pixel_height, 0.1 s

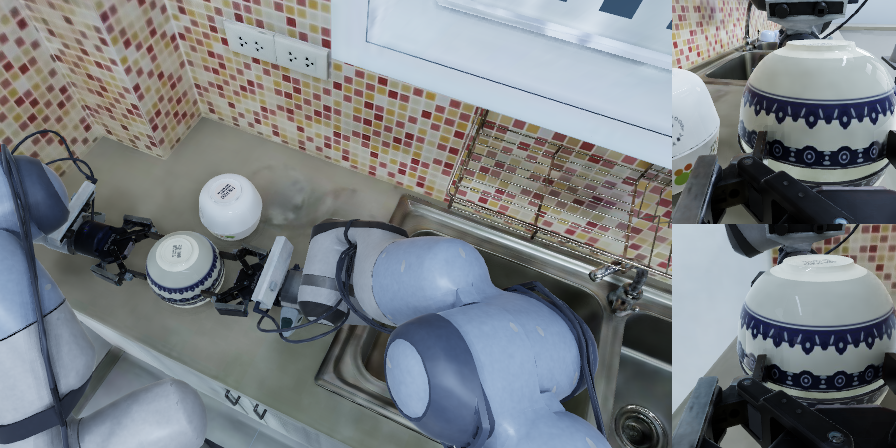R -257 868 422, -96 12 26, 26 2 96, 88. L -369 861 453, 96 10 -27, -27 -1 -96, 88. Camera 962, 0 85 53, 100 0 0

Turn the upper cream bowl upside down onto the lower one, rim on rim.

R195277095498494504500 L173255103496498497499
